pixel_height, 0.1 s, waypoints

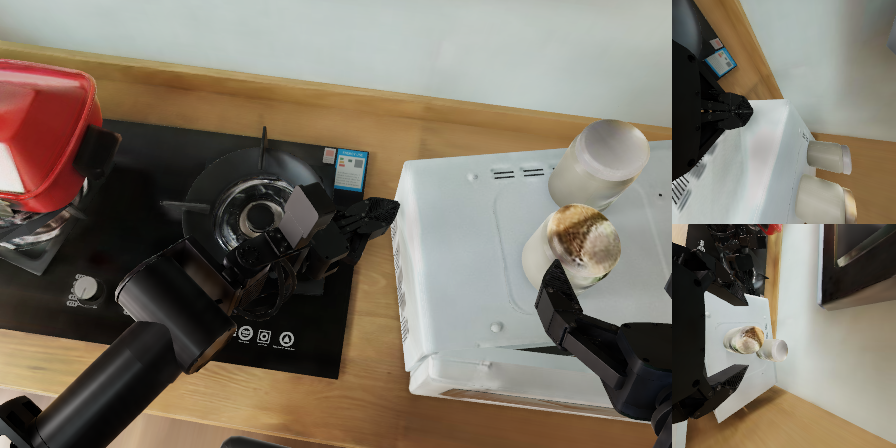R 255 505 159, 5 60 80, 100 1 -7, 103. L 77 748 317, 76 40 51, 55 0 -83, 0. Camera 890, 0 93 37, 100 0 0

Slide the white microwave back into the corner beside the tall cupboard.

L389265118504510493500
